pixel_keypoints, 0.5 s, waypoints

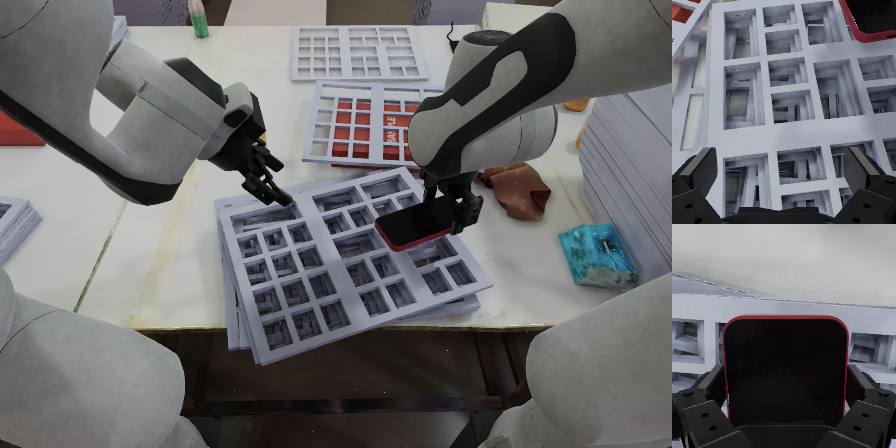R 194 -19 796, -1 66 75, 42 68 -60, 77. L -96 -73 778, 59 41 70, 25 73 -64, 85. Camera 714, 1 -66 -75

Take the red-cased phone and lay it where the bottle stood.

R586414484568470479584511494 L421399452472491457461429461
